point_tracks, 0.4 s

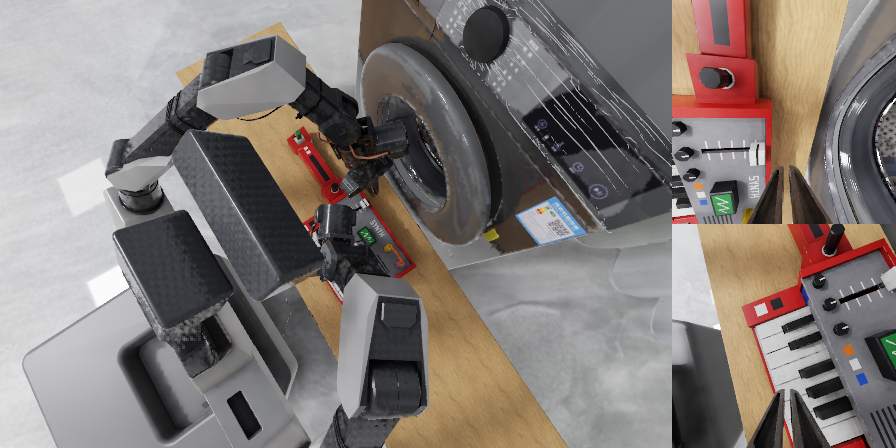R -17 90 746, -6 14 99, 97 -22 9, 0. L 90 -73 763, 31 41 86, 78 -62 1, 0. Camera 1167, 0 -23 -97
0: (331.0, 262.3, 0.627)
1: (324.2, 264.4, 0.745)
2: (332.8, 262.3, 0.747)
10: (361.7, 163.6, 0.660)
11: (377.7, 190.0, 0.763)
12: (371.0, 195.3, 0.763)

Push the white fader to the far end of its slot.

0: (331.0, 262.4, 0.627)
1: (324.2, 264.3, 0.745)
2: (332.7, 262.3, 0.747)
10: (358.5, 168.9, 0.679)
11: (374.5, 194.2, 0.782)
12: (367.9, 199.3, 0.782)
